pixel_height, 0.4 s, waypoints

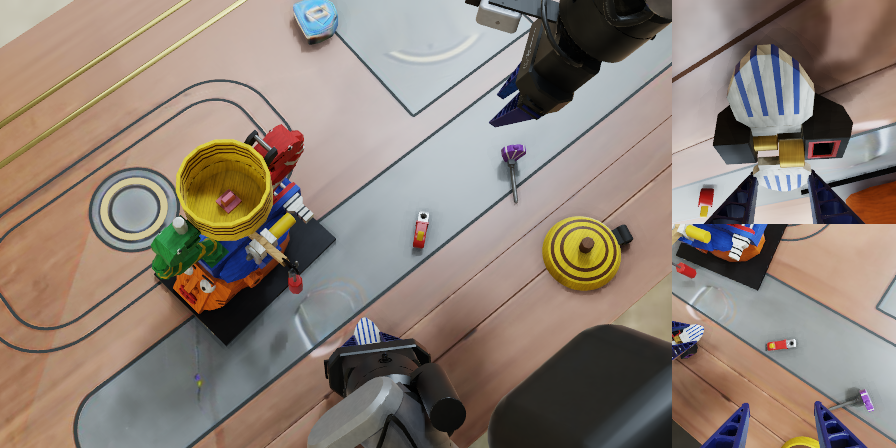R 182 926 474, -49 87 -7, 29 24 92, 41. L 41 1162 263, -8 87 49, -99 -2 -14, 33. Camera 1201, 0 94 34, 100 0 0

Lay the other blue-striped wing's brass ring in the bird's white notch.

R500106274500500500499 L369343030500500499467
